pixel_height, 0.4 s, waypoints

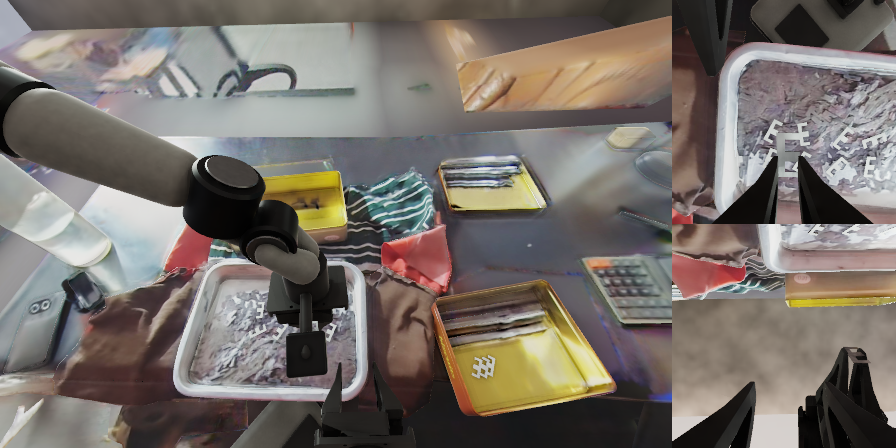R 17 408 48, -2 40 92, -100 -1 -2, 43. L -45 419 116, 2 97 -25, -100 0 -8, 12. Base. Camera 590, -2 81 58, 100 3 0

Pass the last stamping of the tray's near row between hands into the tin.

R320361210503497502501 L323320200496505498497 B500500500
